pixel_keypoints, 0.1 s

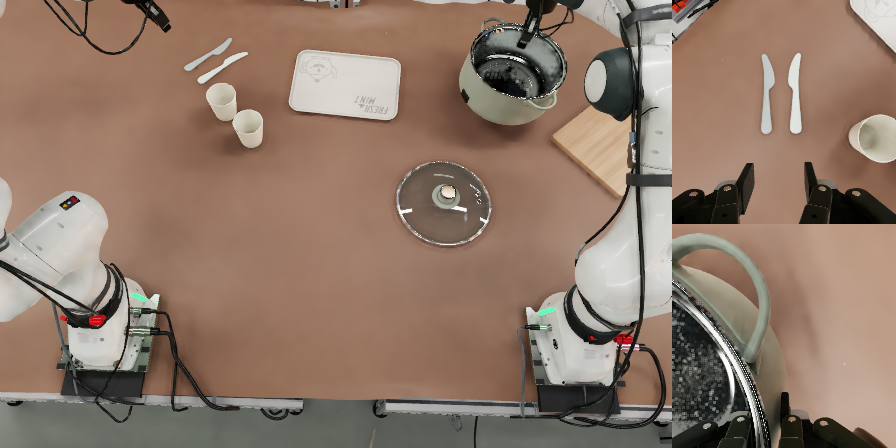R 504 -493 1379, -5 48 88, 38 -80 46, 19. L -431 -494 1251, 18 23 96, 69 66 -29, 46. Camera 1180, 2 -41 -91

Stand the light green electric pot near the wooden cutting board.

R702173501684234504686227498 L298152500332210501319190499
